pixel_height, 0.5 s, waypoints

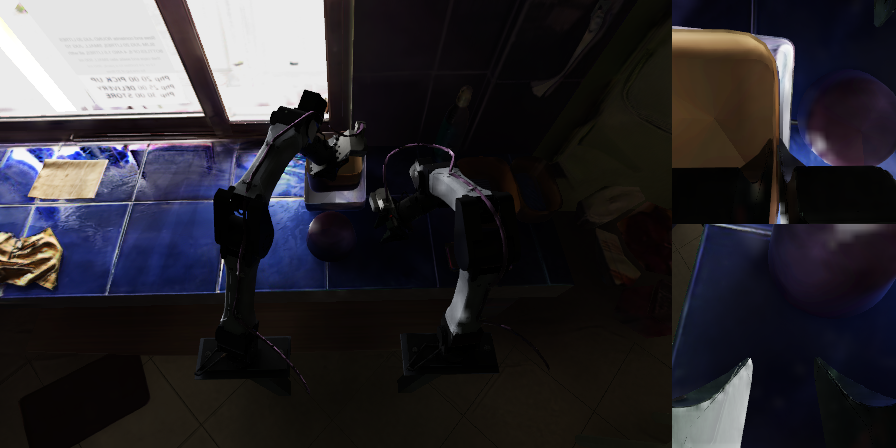R 105 902 468, -79 57 -20, -24 2 97, 47. L -18 813 591, 58 81 7, 7 4 -100, 3. Camera 983, -1 88 48, 100 1 0

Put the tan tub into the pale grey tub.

R380233081500500500501 L336180160500504497497
